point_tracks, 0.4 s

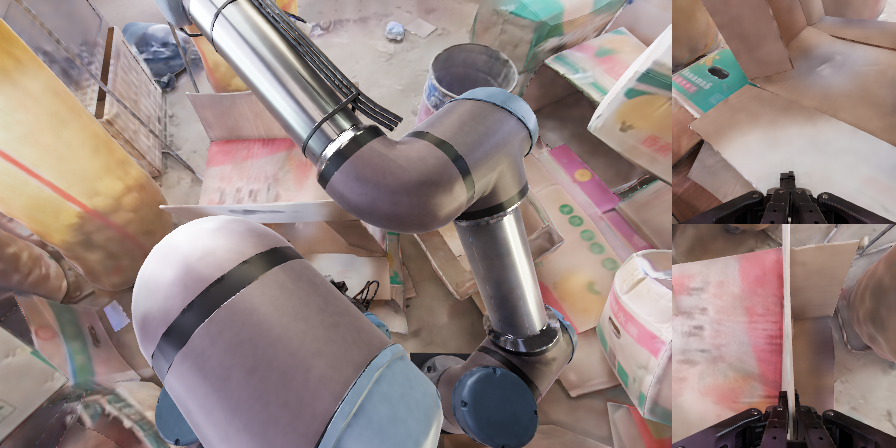R -135 -301 657, 7 58 81, 4 -82 58, 6. L -52 191 792, -39 -7 92, 82 -49 31, 0. Camera 941, -2 -43 -90
0: (265.8, 42.8, 0.560)
1: (279.1, 101.6, 0.650)
2: (280.8, 95.7, 0.665)
10: (333.9, 304.3, 0.682)
11: (321.0, 288.1, 0.795)
12: (315.1, 292.1, 0.789)

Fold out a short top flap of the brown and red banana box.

0: (265.9, 42.9, 0.560)
1: (279.3, 100.9, 0.652)
2: (280.6, 96.3, 0.663)
10: (327.3, 295.3, 0.660)
11: (319.5, 274.4, 0.777)
12: (303.3, 289.0, 0.761)
